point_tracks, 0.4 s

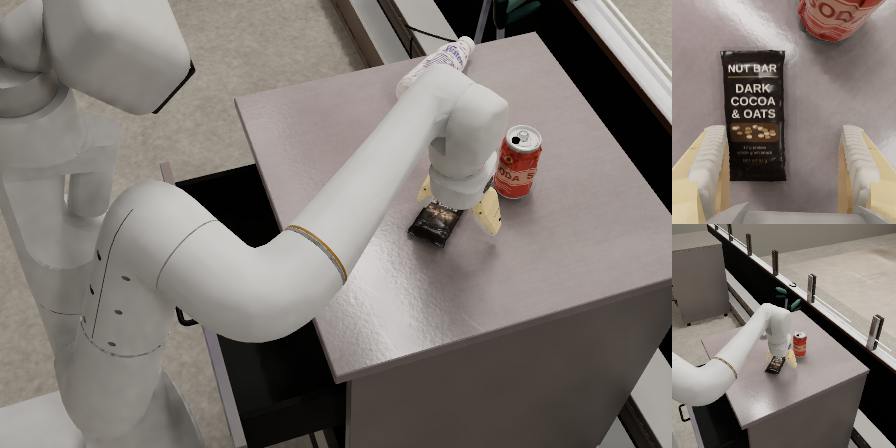R 188 -19 1271, 12 43 90, 87 39 -30, 96. Camera 1018, 0 -62 -78
0: (460.7, 173.5, 1.163)
1: (425.3, 196.7, 1.289)
2: (494.8, 226.4, 1.253)

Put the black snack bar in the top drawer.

0: (443.8, 169.0, 1.176)
1: (410.7, 192.5, 1.302)
2: (479.0, 221.6, 1.266)
